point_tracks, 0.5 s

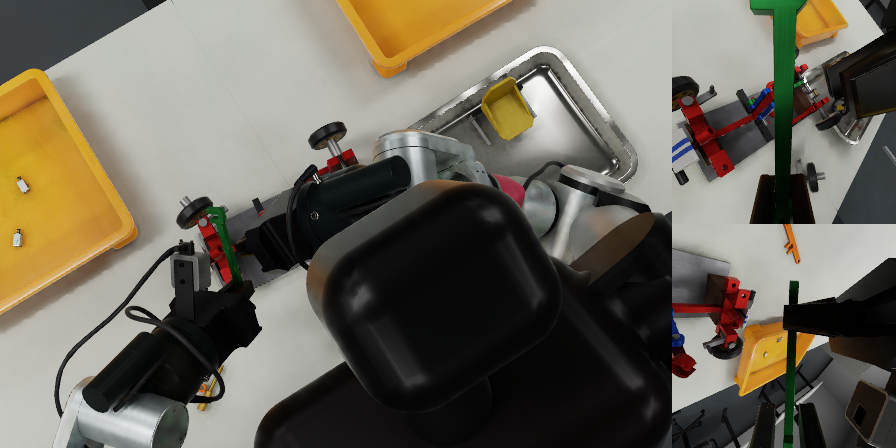R -105 21 1033, -75 24 62, -42 54 -73, 16. L -125 87 1083, 43 -51 75, 88 6 -47, 9. Camera 1285, 0 -18 -98
0: (322.8, 216.4, 0.959)
1: (258.3, 232.6, 1.046)
2: (243.7, 248.9, 1.020)
10: (187.2, 348.2, 0.993)
11: (248.6, 292.2, 1.076)
12: (230.1, 290.0, 1.090)

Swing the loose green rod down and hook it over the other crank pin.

0: (320.0, 216.2, 0.962)
1: (254.8, 233.1, 1.047)
2: (240.1, 248.3, 1.021)
10: (187.2, 348.3, 0.993)
11: (245.7, 292.1, 1.079)
12: (232.9, 290.6, 1.088)
